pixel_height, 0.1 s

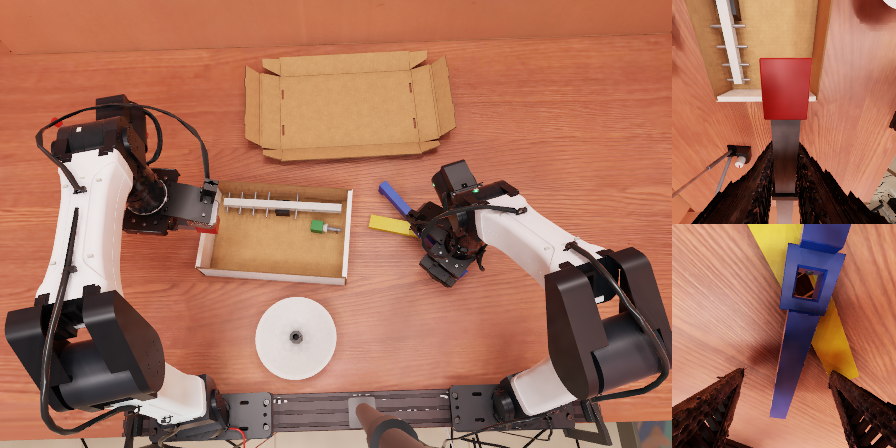R 203 860 228, 1 100 -3, 67 1 74, 84. L -279 732 260, 1 100 -2, -7 -2 -100, 20. Camera 885, -1 95 33, 100 1 0

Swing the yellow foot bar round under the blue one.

R452249034502488500508 L171220153500500500487
